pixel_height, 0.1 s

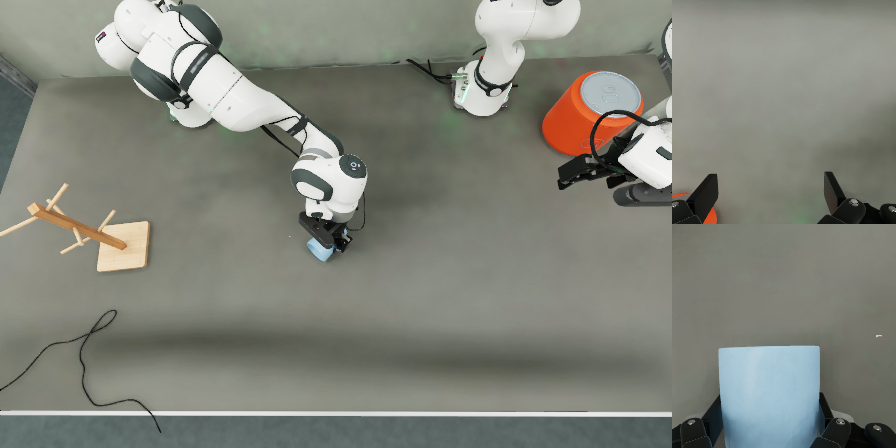R -79 1015 291, -25 94 -25, -71 0 70, 74. L 444 608 282, -2 100 5, -100 -2 -1, 89. Camera 1047, -5 94 33, 100 5 0

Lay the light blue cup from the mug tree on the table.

R327243028500500500460
